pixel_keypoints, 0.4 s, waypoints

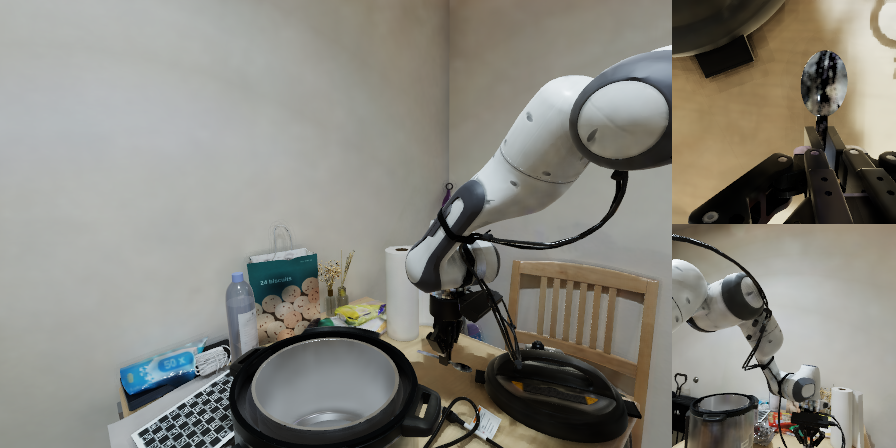R 265 326 797, 4 98 18, -72 15 -67, 10. Camera 535, -5 -99 -16

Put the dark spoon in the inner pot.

R595558394596634394595640394
